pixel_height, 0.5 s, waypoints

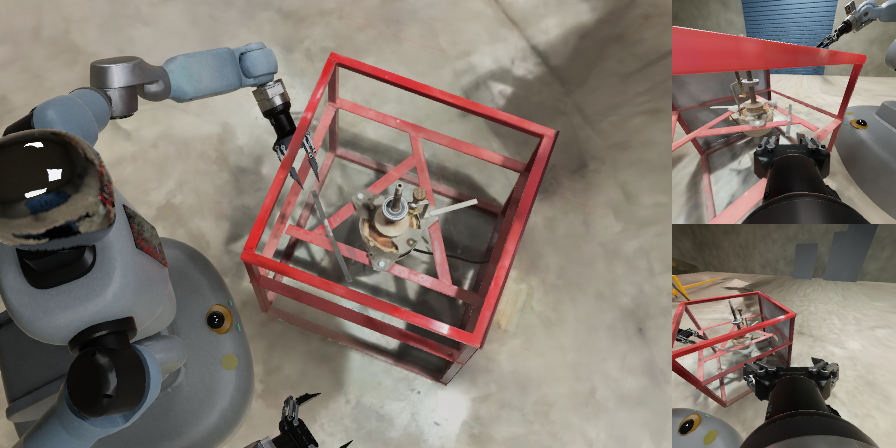R 1 1600 170, 67 58 46, 57 -1 -82, 104. L -62 1812 730, 41 41 -81, -89 0 -45, 40. Camera 2172, 0 95 33, 100 0 0

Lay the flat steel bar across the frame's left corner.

L312190347499505499500
